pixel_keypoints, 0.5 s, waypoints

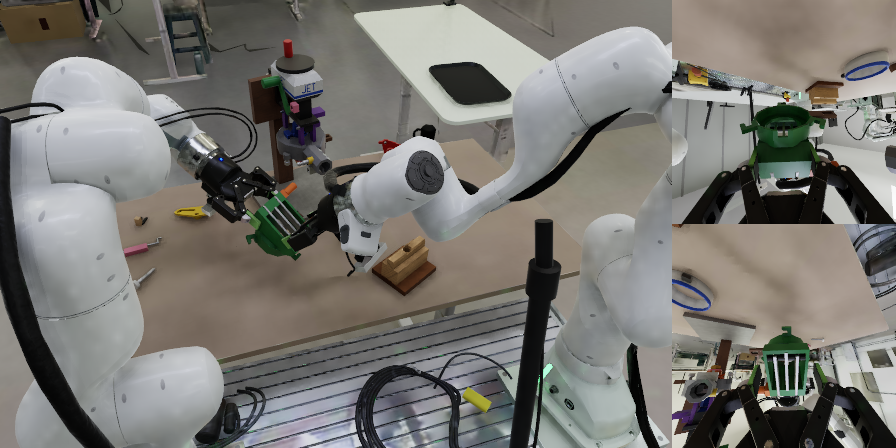R -75 14 974, -60 27 75, -54 56 -63, 83. L -134 -18 997, 77 63 -12, 54 -55 63, 73. Camera 834, 0 -75 -66

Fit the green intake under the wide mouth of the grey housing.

R522454506497466500473501512 L392434500443477488428499513
